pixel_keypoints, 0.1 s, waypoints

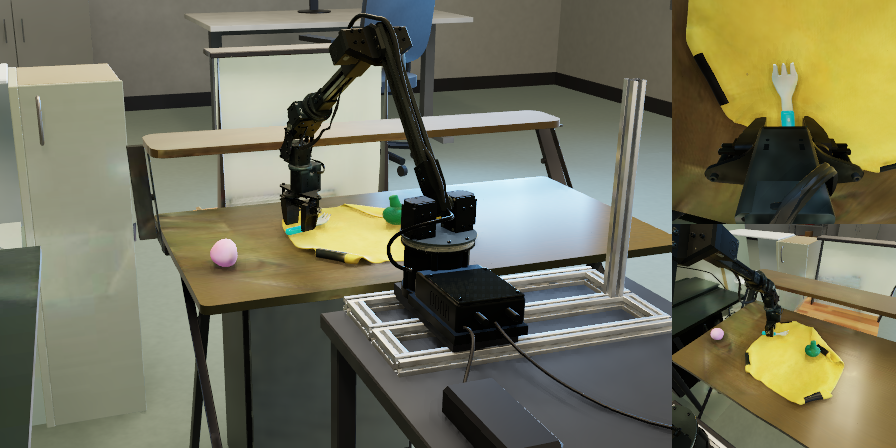R -61 -5 1510, -1 94 33, 66 25 -70, 39. Camera 489, 0 -95 -31

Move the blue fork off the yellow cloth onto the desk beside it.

R464394500454492498474503500
